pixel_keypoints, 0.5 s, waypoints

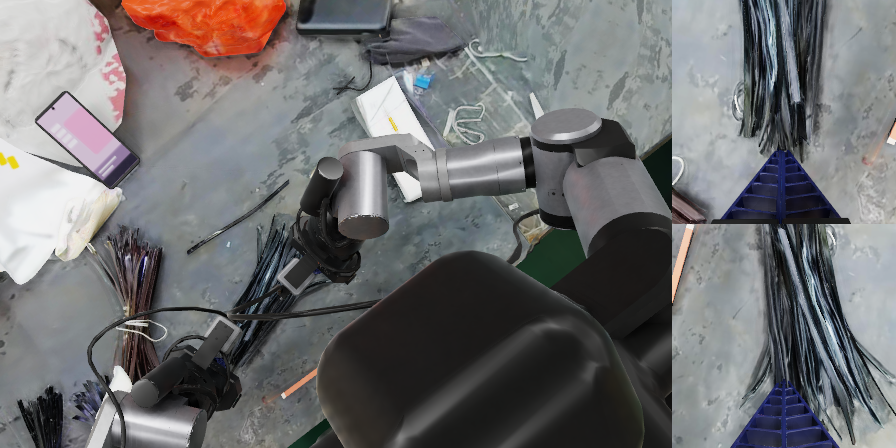R -45 79 1161, -31 50 81, -75 -65 11, 0. L -183 222 1135, 19 -12 97, 84 53 -9, 3. Camera 1173, 0 -17 -99

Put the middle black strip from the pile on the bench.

R496518502478575502469564502 L352749451387712456378702456
